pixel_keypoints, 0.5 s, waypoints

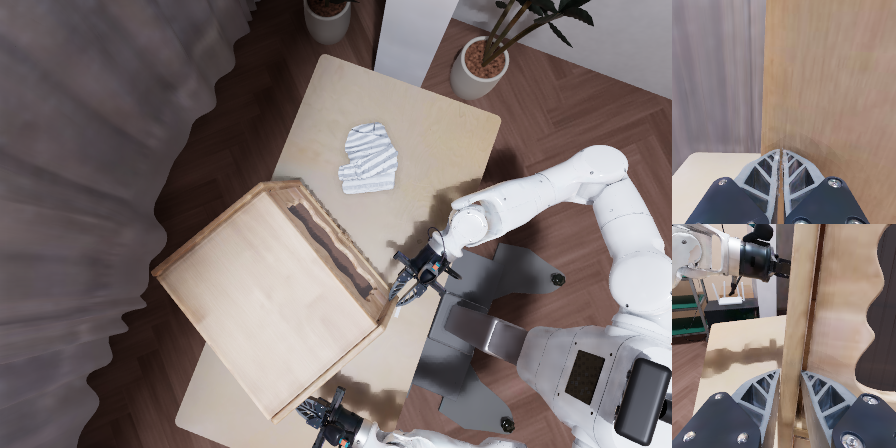R 148 182 1022, -58 77 28, -79 -61 5, 16. L -92 407 974, -89 -39 25, 40 -91 2, 0. Camera 1249, 0 -11 -99

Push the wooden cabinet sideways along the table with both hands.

R591555500564613501557606500 L506800501463754501459766501
